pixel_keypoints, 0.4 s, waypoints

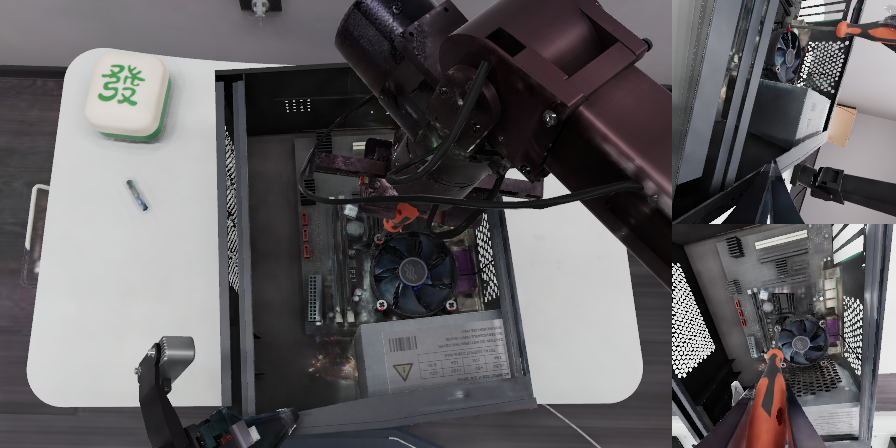R 60 -15 502, -9 23 97, 99 13 6, 22. L -44 167 499, 72 -24 65, 48 -49 -72, 0. Camera 706, 1 -27 -96

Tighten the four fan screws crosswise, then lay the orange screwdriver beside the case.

R607403505562459509572490497 L317883526444791536433801533
